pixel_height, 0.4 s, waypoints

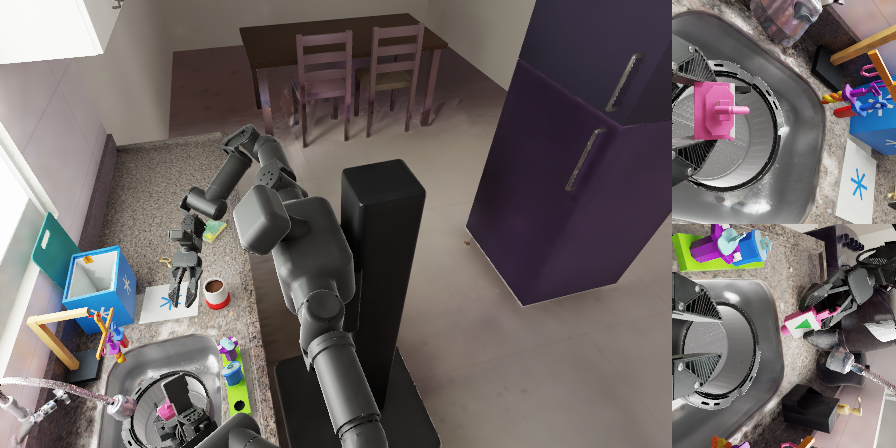R -468 1000 710, 0 42 -91, -100 -1 -1, 30. L -413 1038 404, -59 67 46, 73 20 65, 47. Camera 1164, 0 69 73, 100 0 0

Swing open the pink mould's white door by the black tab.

R179304165500500500499 L164418120506486507454
